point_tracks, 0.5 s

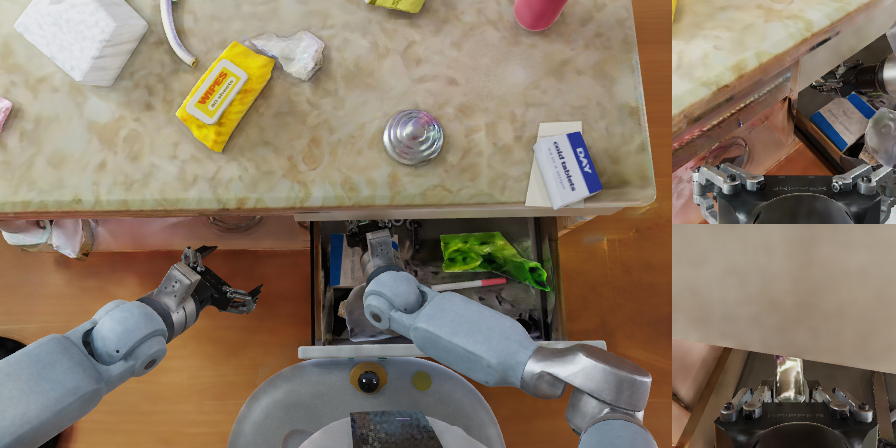R 49 -35 1310, -16 -55 82, 98 -21 5, 31. L -166 72 1099, 36 -27 89, 78 61 -14, 103. Camera 1426, 0 -21 -98
0: (371.5, 240.4, 1.212)
1: (347.5, 209.6, 1.309)
2: (371.6, 204.5, 1.312)
10: (201.9, 290.5, 0.991)
11: (267.3, 287.9, 1.090)
12: (213.4, 243.8, 1.107)

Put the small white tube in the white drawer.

0: (360.6, 238.8, 1.264)
1: (345.1, 208.0, 1.362)
2: (354.2, 205.9, 1.363)
10: (201.9, 290.6, 0.991)
11: (267.3, 288.0, 1.090)
12: (213.4, 243.9, 1.107)
